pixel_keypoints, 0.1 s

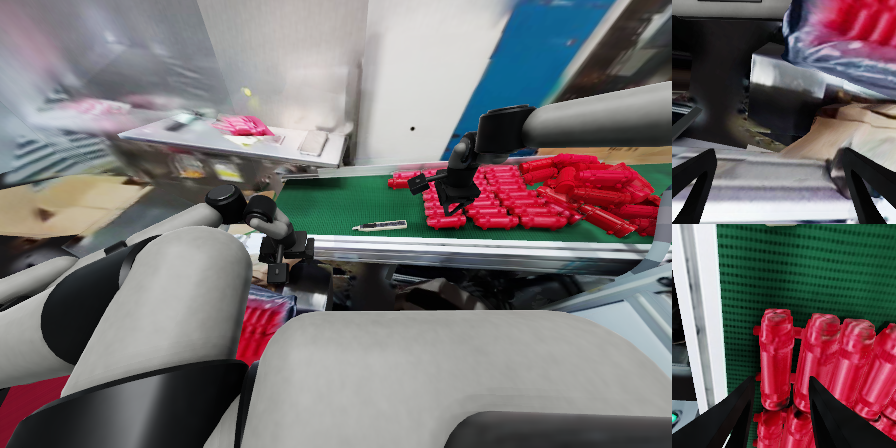R 300 -44 509, 16 65 74, 5 -76 65, 38. L -122 105 525, 3 70 72, -100 4 0, 89. Base. Camera 428, 0 -69 -72

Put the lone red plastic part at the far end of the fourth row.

R626421488615492484607465495 B500500500
